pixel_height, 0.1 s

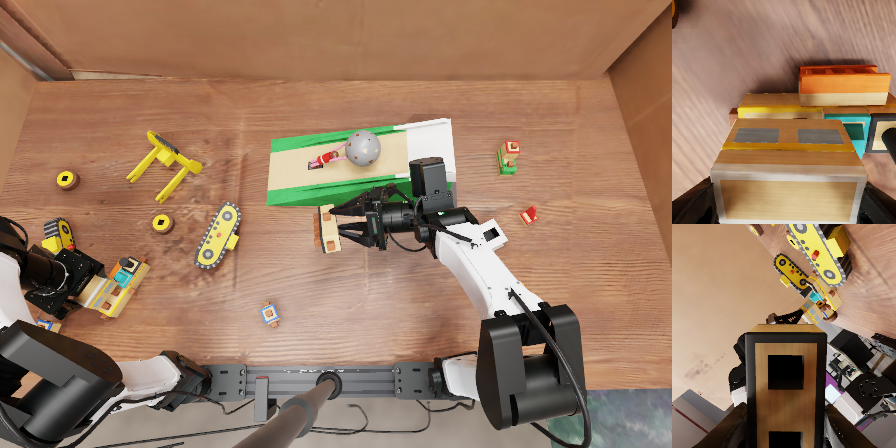R 0 660 234, -97 24 1, 17 71 -68, 31. L -483 737 120, 1 100 -1, 47 0 88, 63. Camera 850, 0 95 33, 100 0 0

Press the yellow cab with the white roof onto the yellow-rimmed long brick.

R336221189500500500469 L090294110502497503458
